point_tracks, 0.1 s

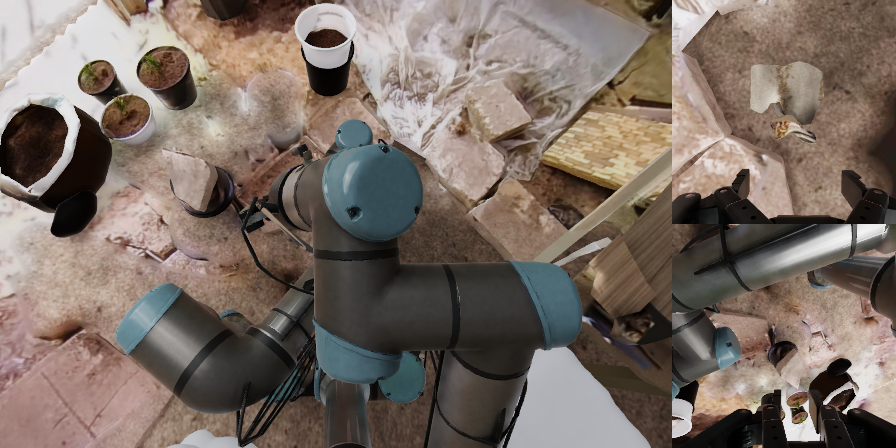R -95 -33 582, -42 -3 91, -81 46 -36, 30. L 40 -86 1069, 1 29 96, 14 95 -29, 88. Camera 1160, -1 -29 -96
0: (298.9, 199.1, 0.473)
1: (286.6, 194.4, 0.591)
2: (257.2, 209.1, 0.573)
10: (352.0, 175.0, 0.954)
11: (353.6, 211.2, 1.054)
12: (347.6, 174.9, 1.084)

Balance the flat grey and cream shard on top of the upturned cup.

0: (298.7, 199.2, 0.473)
1: (286.7, 194.4, 0.591)
2: (256.8, 209.3, 0.572)
10: (352.5, 175.3, 0.956)
11: (354.0, 211.5, 1.055)
12: (348.0, 175.2, 1.086)
